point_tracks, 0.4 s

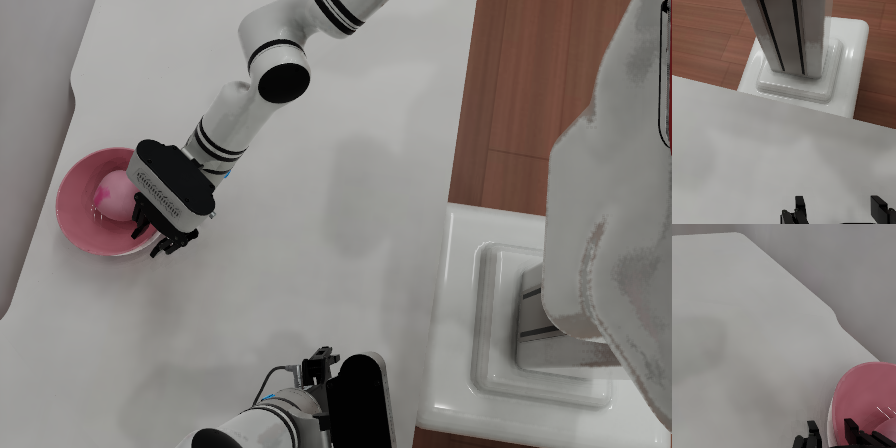R -246 20 753, -58 54 61, -70 -71 -3, 27. L -3 193 664, 26 7 96, 12 99 -11, 62. Camera 792, 0 -25 -97
0: (187.7, 186.2, 0.680)
1: (162.5, 251.9, 0.754)
2: (137.3, 226.5, 0.753)
10: (300.6, 415.2, 0.549)
11: (337.6, 425.2, 0.660)
12: (329.2, 354.0, 0.669)

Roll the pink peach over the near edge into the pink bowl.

0: (193.6, 175.0, 0.666)
1: (168.7, 245.1, 0.740)
2: (138.9, 215.4, 0.738)
10: (300.8, 415.1, 0.549)
11: (337.8, 425.4, 0.660)
12: (329.3, 353.8, 0.669)
